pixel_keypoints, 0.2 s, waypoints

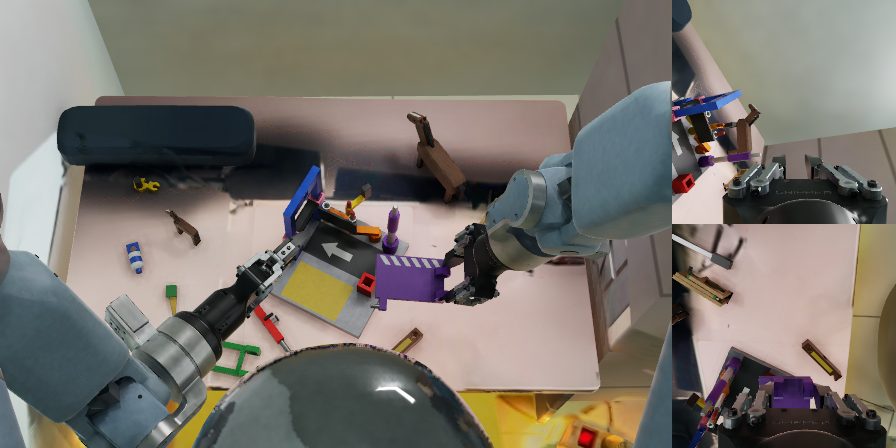R 143 78 1117, -31 33 89, -4 93 -36, 42. L -44 20 1042, 60 -58 55, 31 -46 -83, 22. Camera 1215, 0 -43 -90

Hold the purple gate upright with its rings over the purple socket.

R634487486588525478590547491 L399616500469514502461535498
